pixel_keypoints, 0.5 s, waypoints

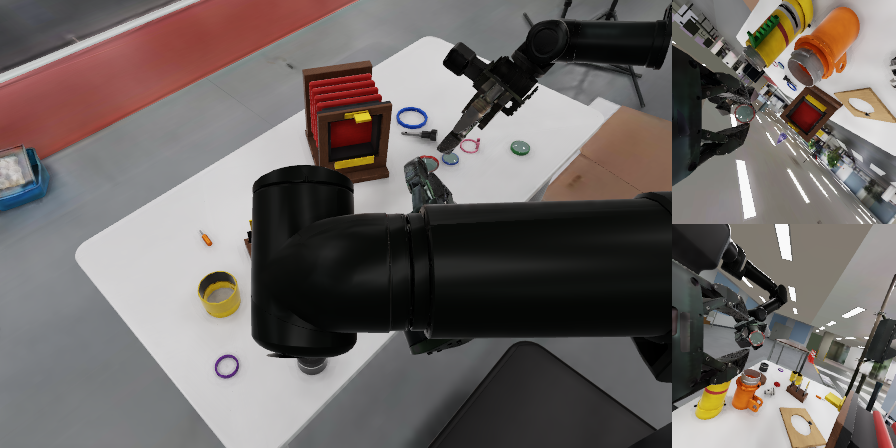R 198 -145 841, -64 60 -48, -26 42 87, 57. L 154 -96 814, 0 -73 69, -68 -50 -54, 40. Camera 789, 0 -63 -77

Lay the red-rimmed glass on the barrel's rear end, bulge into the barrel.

R644329500621360503603395497 L606487507593404513600412487
